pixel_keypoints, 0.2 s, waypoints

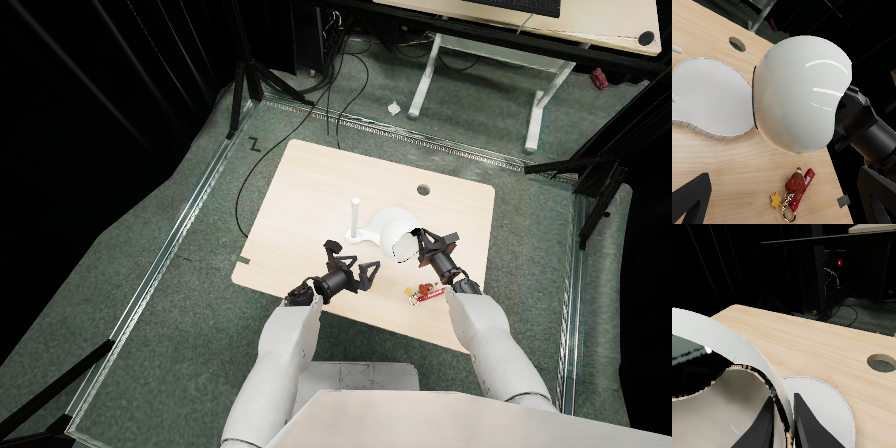R 248 24 970, -40 -76 51, 91 -27 31, 12. L 79 103 902, 75 -40 53, 61 12 -78, 89. Base. Camera 1064, -1 -40 -92

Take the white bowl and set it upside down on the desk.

R607563499582512500588510496
